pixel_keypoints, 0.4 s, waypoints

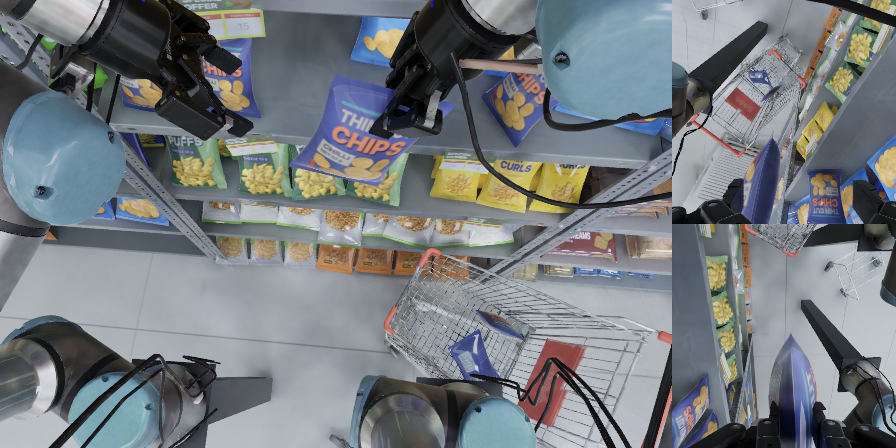R 51 -117 506, -40 33 85, -8 92 -40, 28. L -106 -141 527, 60 24 76, -22 -87 44, 87. Camera 840, 0 -31 -95

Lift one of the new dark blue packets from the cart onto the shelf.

R615229500548327489547350511 L351201450459250428445371428
